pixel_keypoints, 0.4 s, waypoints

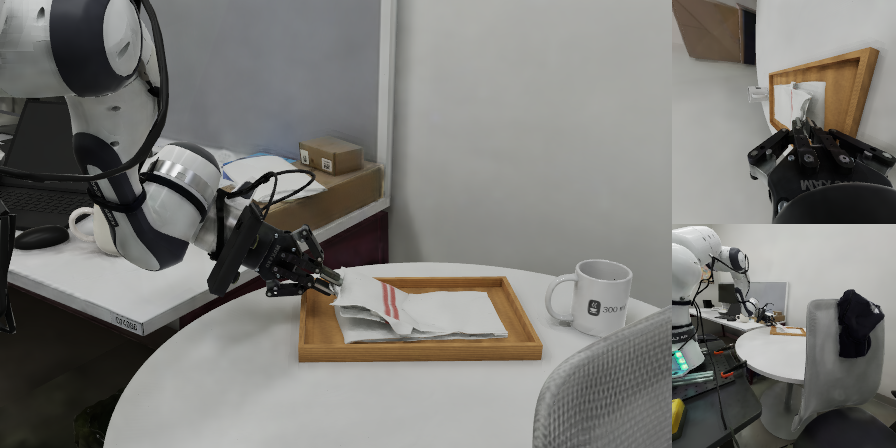R -6 92 1144, 88 46 13, -48 83 29, 9. Camera 573, 0 -93 -36

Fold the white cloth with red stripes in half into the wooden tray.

R428542500501587500495601498
